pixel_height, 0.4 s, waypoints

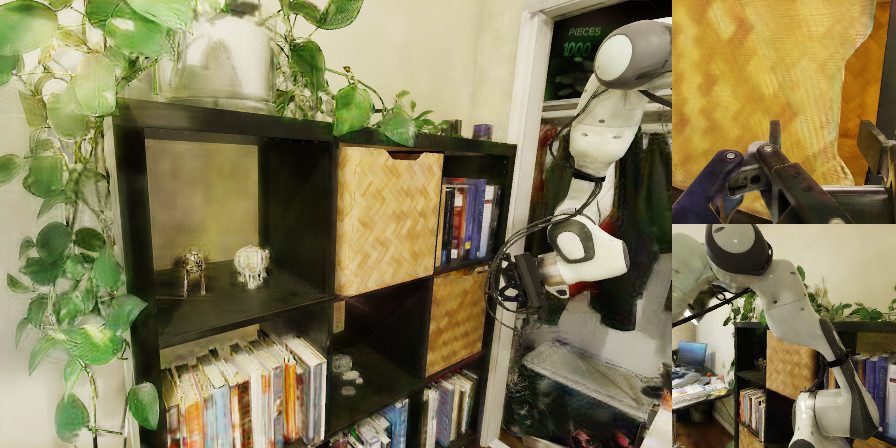R 460 343 958, -61 45 65, -27 -89 37, 59. Camera 646, 1 18 98, 100 -3 0

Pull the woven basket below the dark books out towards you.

R481282301502501501499
